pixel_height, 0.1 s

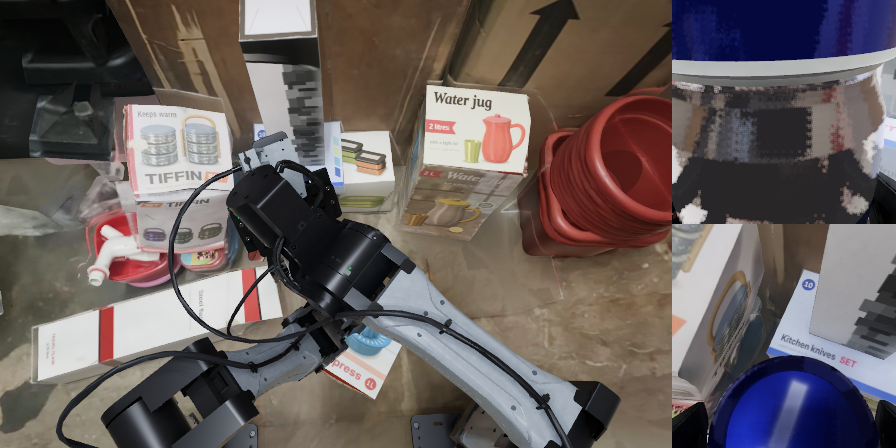R -79 572 257, -32 66 69, 91 -1 42, 82. L -74 685 255, -57 1 82, 82 0 57, 85. Camera 870, 0 94 35, 100 0 0

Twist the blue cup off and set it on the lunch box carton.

R277194297500499500496 L288226181499500501499
